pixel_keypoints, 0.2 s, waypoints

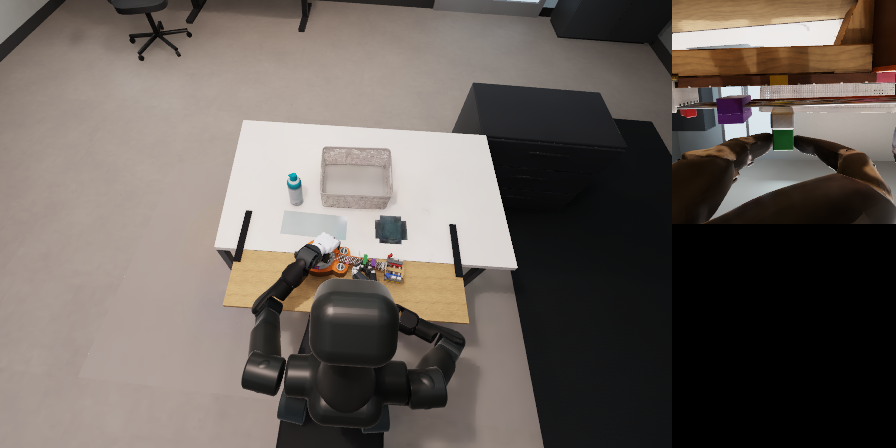R 113 155 1297, 20 -70 69, -98 -21 6, 13, tips -15 98 166, -15 138 176, -33 104 137, -39 104 115, -53 104 115. L -12 124 1317, 28 69 67, 60 -67 44, 54, tips 41 99 150, 42 174 146, 50 116 106, 63 116 91, 86 113 82. Camera 1286, 2 -52 -86

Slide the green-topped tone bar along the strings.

R524596501530559501525557501t500500500 L488517505504536507491558503t500501500i500499500l500500500
